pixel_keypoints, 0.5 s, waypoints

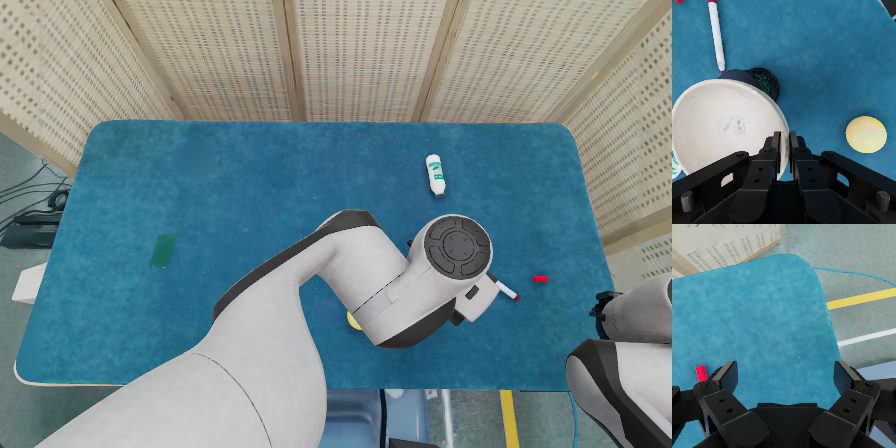R 497 218 690, 26 41 87, -23 90 -36, 85. L 170 100 690, 13 23 96, -68 73 -8, 7. Camera 884, 0 -36 -93

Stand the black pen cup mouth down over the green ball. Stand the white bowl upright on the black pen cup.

L617565520603583517609571516
